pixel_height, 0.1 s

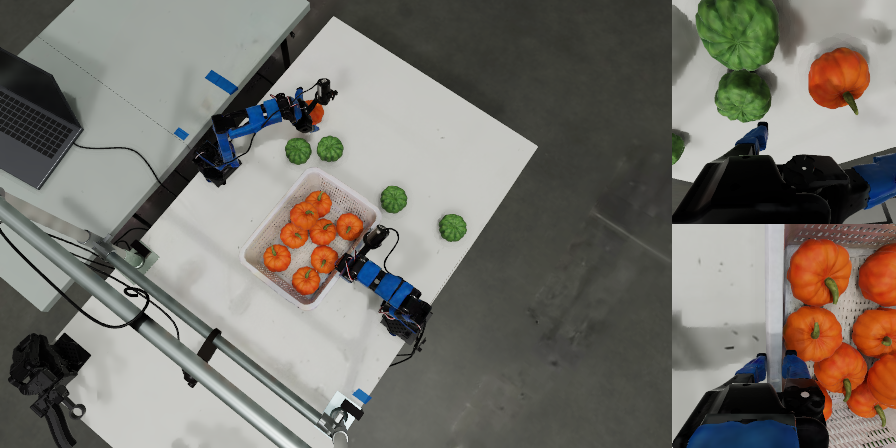R 16 1181 188, -17 98 13, -79 -21 58, 15. L -59 1170 587, 43 89 14, -24 -3 97, 96. Camera 1282, 0 97 25, 100 0 0

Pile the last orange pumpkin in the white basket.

R342266100500500500485 L311117095499487498500
